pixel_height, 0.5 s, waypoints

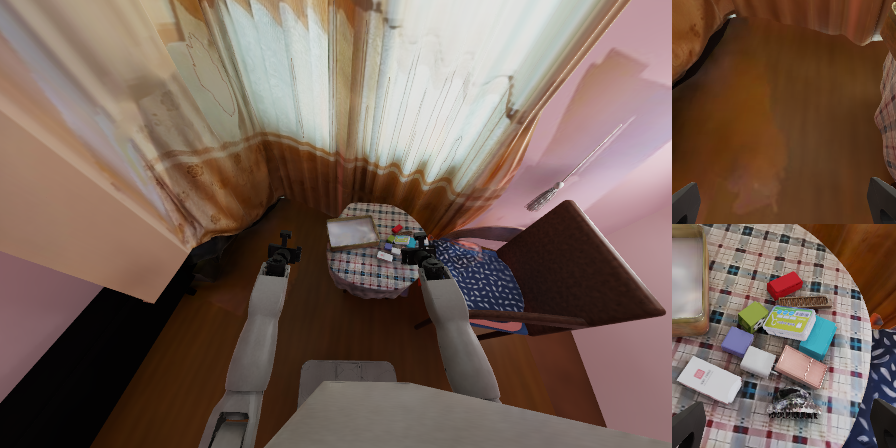R 349 745 420, 9 63 77, 99 -16 2, 89. L -223 748 429, -6 65 76, 98 17 -6, 89. Base. Camera 966, 0 80 60, 100 0 0

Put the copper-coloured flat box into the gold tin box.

R414249221500500500499 L287248218500500500501 B526502511
